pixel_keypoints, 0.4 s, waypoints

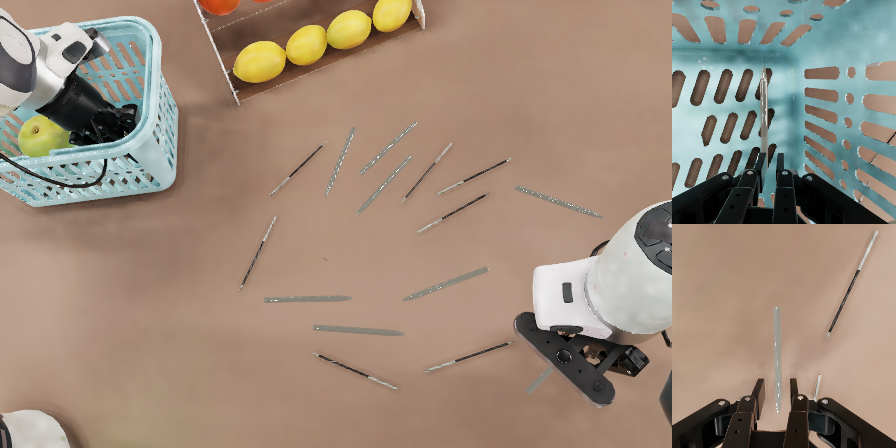R 312 152 793, 12 40 91, -65 -66 37, 28. L -312 -115 972, 46 42 79, 89 -21 -40, 16. Camera 851, -12 -40 -91

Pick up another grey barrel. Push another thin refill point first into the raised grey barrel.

R766639500756698499724653501 L186216297274301316251314321
